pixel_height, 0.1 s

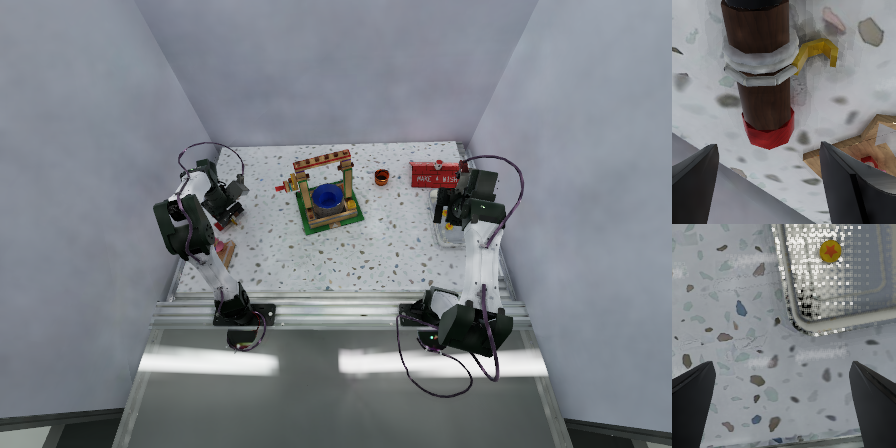R 315 727 448, 10 77 63, 99 -1 -15, 78. L -482 866 555, -7 99 14, 72 15 -68, 57. Camera 932, -4 86 51, 100 5 0

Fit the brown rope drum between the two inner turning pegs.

R452217205500500500501 L222217049503497502501
